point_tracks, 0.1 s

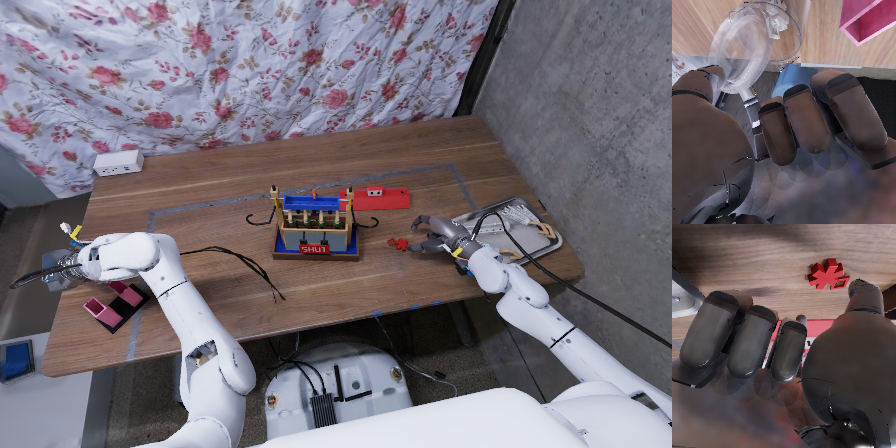R 227 44 968, -50 34 80, -33 78 -54, 57, tips -51 -123 239, -52 -191 244, -20 -140 138, -1 -142 133, 16 -150 128. L -624 69 831, -11 2 99, -79 61 -10, 11, tips -80 151 210, -80 176 215, -43 153 124, -25 150 119, -9 162 112. Camera 878, 0 -57 -83
0: (446.1, 225.5, 0.873)
1: (417.0, 228.9, 0.989)
2: (411.7, 250.2, 0.948)
3: (-0.051, -0.123, 0.239)
4: (-0.052, -0.191, 0.244)
5: (-0.020, -0.140, 0.138)
6: (-0.001, -0.142, 0.133)
7: (0.016, -0.150, 0.128)
10: (49.0, 255.1, 0.712)
11: (79.7, 255.5, 0.830)
12: (90.5, 247.9, 0.833)
13: (-0.080, 0.151, 0.210)
14: (-0.080, 0.176, 0.215)
15: (-0.043, 0.153, 0.124)
16: (-0.025, 0.150, 0.119)
17: (-0.009, 0.162, 0.112)

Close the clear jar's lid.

0: (446.1, 225.6, 0.873)
1: (417.1, 228.7, 0.989)
2: (411.6, 250.5, 0.947)
4: (-0.052, -0.190, 0.244)
6: (-0.001, -0.141, 0.133)
10: (47.7, 255.6, 0.719)
11: (84.2, 252.3, 0.839)
12: (90.3, 247.1, 0.839)
14: (-0.080, 0.175, 0.215)
